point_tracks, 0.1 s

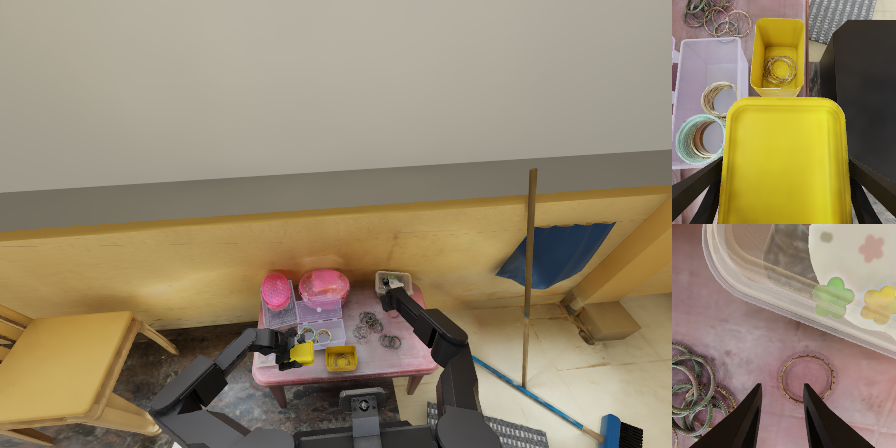R 247 386 1337, -4 53 84, 97 -19 16, 32. L -140 491 1083, 59 53 61, 10 70 -70, 89. Camera 1280, -2 -70 -71
0: (394.0, 298.4, 1.236)
1: (383.5, 307.7, 1.333)
2: (393.8, 305.1, 1.342)
10: (276.3, 344.7, 1.010)
11: (299.2, 368.4, 1.044)
12: (299.0, 339.1, 1.121)

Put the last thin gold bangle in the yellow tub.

0: (393.7, 305.2, 1.251)
1: (383.3, 314.2, 1.347)
2: (393.8, 311.5, 1.356)
10: (276.3, 344.7, 1.010)
11: (299.1, 362.6, 1.059)
12: (299.1, 344.3, 1.107)
